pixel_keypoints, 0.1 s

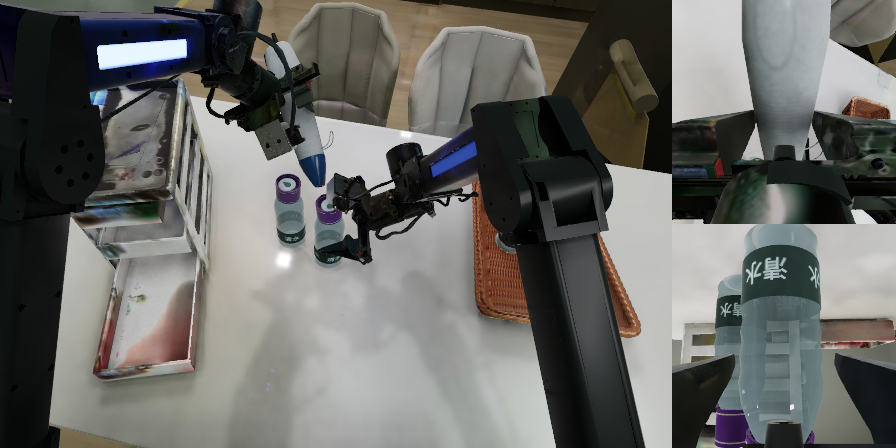R -20 13 737, -87 31 39, 1 80 -60, 77. L -66 -184 689, 46 12 88, 87 -28 -41, 54. Camera 693, 3 -60 -80

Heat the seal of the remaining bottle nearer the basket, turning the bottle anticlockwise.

R552484500494474511488543509 L415291503469330515452341491
